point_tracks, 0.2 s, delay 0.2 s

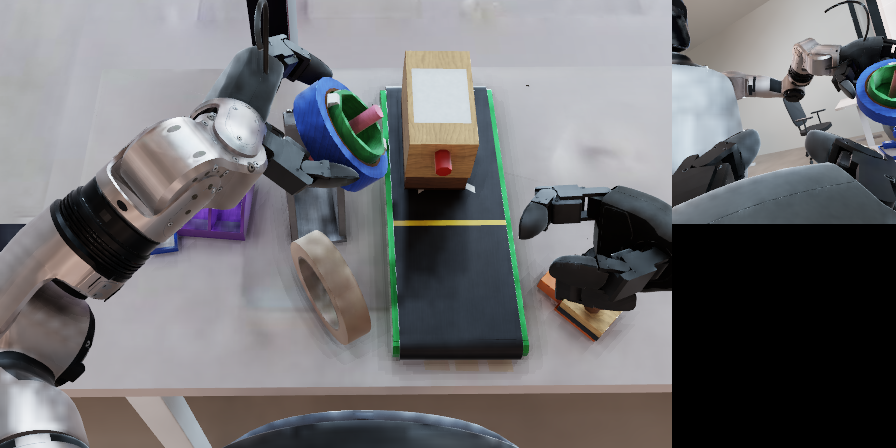R 162 20 591, -92 14 -37, -38 -60 70, 36, tips -12 54 128, -13 99 125, -47 34 57. L 1 -89 627, 91 5 42, -19 -83 52, 91, tips 35 24 119, 36 130 126, 51 33 44. Camera 694, 0 -51 -86
0: (658.0, 227.6, 0.636)
1: (563.5, 272.0, 0.571)
2: (522.7, 227.4, 0.611)
3: (-0.012, 0.054, 0.128)
4: (-0.013, 0.099, 0.125)
5: (-0.047, 0.034, 0.057)
10: (195.4, 100.9, 0.577)
11: (324.6, 69.8, 0.656)
12: (350.7, 170.8, 0.598)
13: (0.035, 0.024, 0.119)
14: (0.036, 0.130, 0.126)
15: (0.051, 0.033, 0.044)

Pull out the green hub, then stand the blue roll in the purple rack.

0: (575.2, 208.0, 0.663)
1: (483.1, 232.7, 0.589)
2: (450.9, 190.3, 0.623)
4: (-0.013, 0.098, 0.125)
10: (213.3, 171.5, 0.570)
11: (351.6, 92.9, 0.591)
12: (376.5, 154.5, 0.551)
